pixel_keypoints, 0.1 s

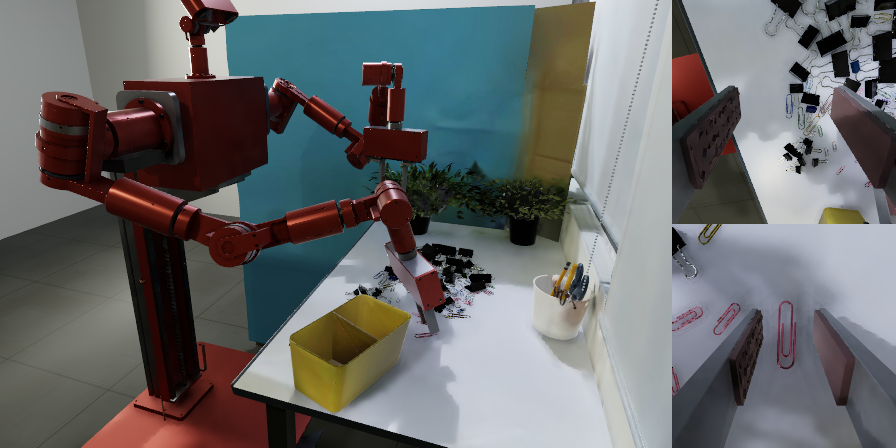R 194 205 934, 33 85 41, 24 34 -91, 31. L 152 -86 1209, 0 94 34, 85 18 -50, 54. Camera 544, 0 -94 -34

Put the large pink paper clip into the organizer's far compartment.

R578579502589640498598657504 L558386500568456502545450498
